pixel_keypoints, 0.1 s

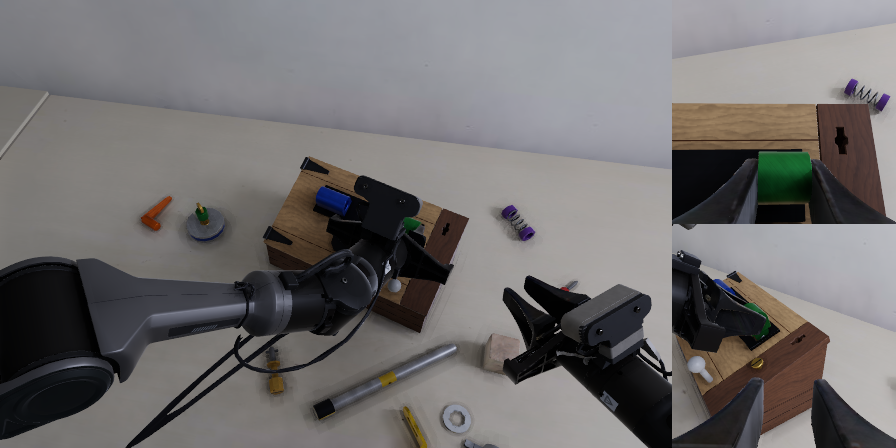R 215 80 592, -46 -54 70, 88 -38 28, 25. L 96 8 699, 45 -30 84, 86 39 -33, 26. Camera 697, 0 -60 -80

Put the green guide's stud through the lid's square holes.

R774720500672616501700593499 L532552509577516513564507501
